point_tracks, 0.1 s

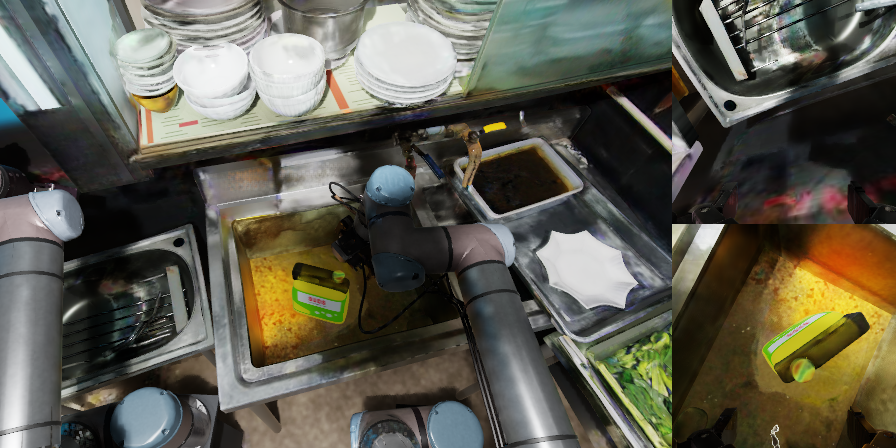R 48 86 892, -13 48 87, -62 -72 30, 88. L -580 -55 802, -1 7 100, -100 -4 -1, 87. Camera 1087, 3 -55 -83
0: (367.6, 237.9, 0.788)
1: (372.2, 279.3, 0.875)
2: (342.2, 244.2, 0.908)
10: (6.5, 187.9, 0.682)
11: (28.7, 196.3, 0.801)
12: (81.1, 198.3, 0.802)

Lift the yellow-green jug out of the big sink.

0: (355.5, 236.4, 0.807)
1: (355.2, 282.2, 0.884)
2: (338.6, 242.4, 0.933)
